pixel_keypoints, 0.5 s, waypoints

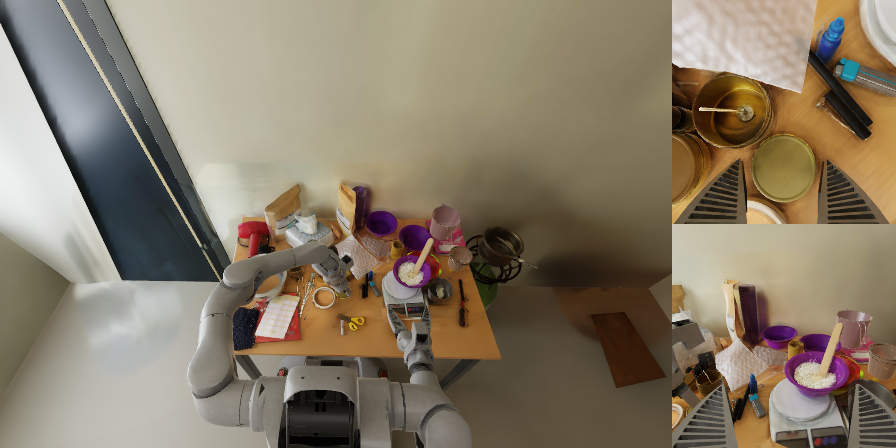R 246 293 1119, 2 -49 87, 100 2 -2, 119. L 28 283 1402, 18 46 87, 75 51 -42, 77. Camera 1293, 0 -63 -78

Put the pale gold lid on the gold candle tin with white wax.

L503586504514606506500589502
